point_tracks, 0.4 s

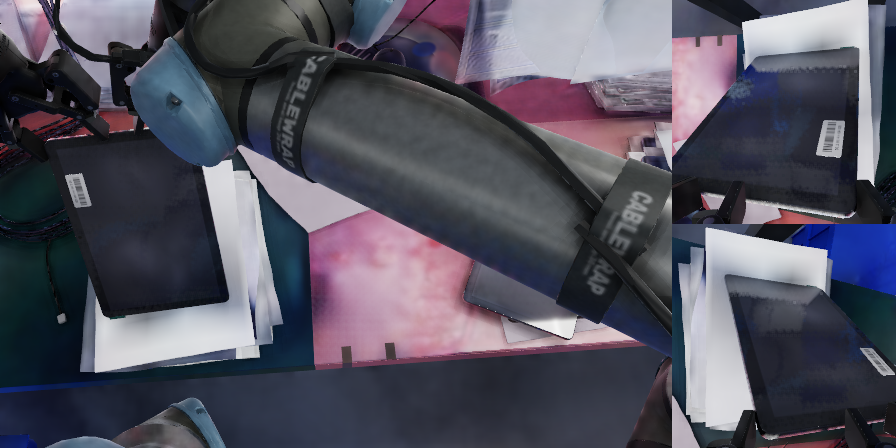R -181 -106 634, -38 56 74, -89 0 -46, 61. L -283 -88 628, 33 46 82, -94 26 24, 74. Camera 826, 0 -46 -89
0: (191.5, 39.8, 0.545)
1: (206.8, 129.6, 0.652)
2: (130.7, 124.2, 0.615)
10: (-19.4, 66.9, 0.529)
11: (38.2, 155.0, 0.639)
12: (110.6, 129.7, 0.616)

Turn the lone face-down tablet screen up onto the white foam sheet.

0: (190.7, 33.0, 0.567)
1: (204.5, 121.0, 0.674)
2: (131.9, 115.2, 0.636)
10: (-9.1, 59.2, 0.550)
11: (46.1, 145.0, 0.661)
12: (115.3, 120.1, 0.638)
